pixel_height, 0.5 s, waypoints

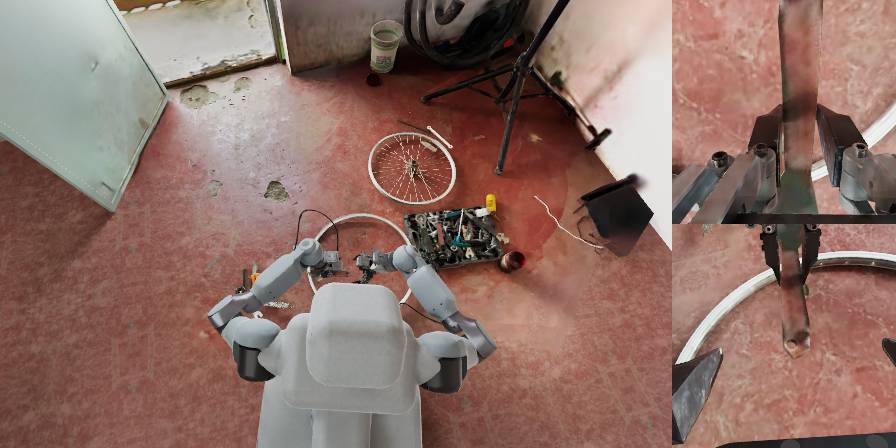R 74 1371 374, -64 77 4, 6 0 100, 101. L -14 1419 378, 27 96 -2, -6 0 -100, 21. Camera 1557, 0 92 40, 100 0 0

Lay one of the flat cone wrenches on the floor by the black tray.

R341273139500500500454 L332274139500500500479
